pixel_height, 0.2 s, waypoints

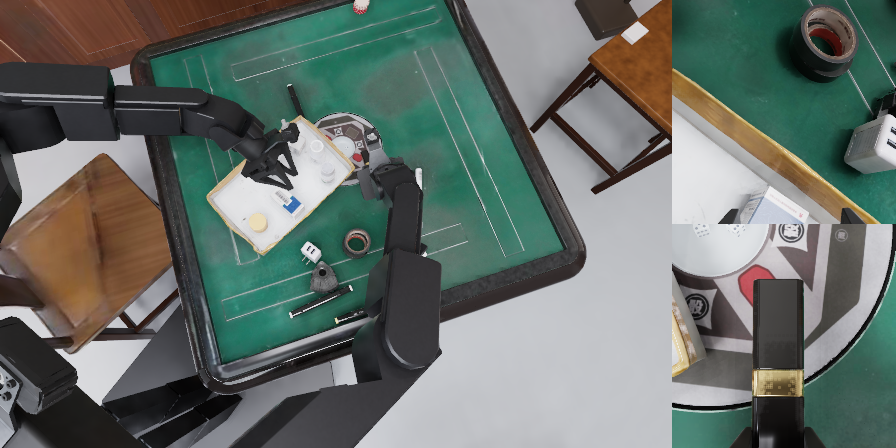R 75 872 351, -16 87 47, 94 -1 33, 17. L -105 792 310, 62 68 -39, -18 -37 -91, 37. Camera 926, -1 97 26, 100 1 0

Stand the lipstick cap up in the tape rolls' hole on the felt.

R375173061502501501494 L290179133500500500499
